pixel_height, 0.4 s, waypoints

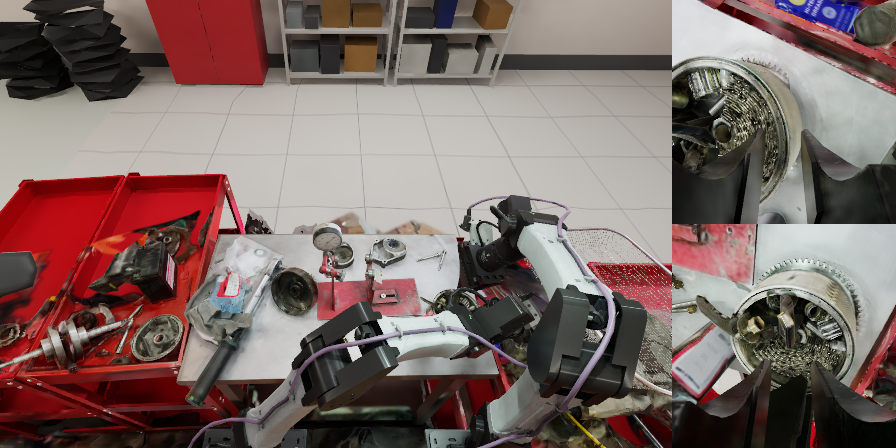R 311 699 407, -30 93 23, 95 26 19, 28. L 328 754 328, 52 71 47, 44 26 -86, 25. Camera 829, 0 76 65, 100 0 0

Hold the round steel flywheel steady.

R465288125498499502501 L473330070500501502501
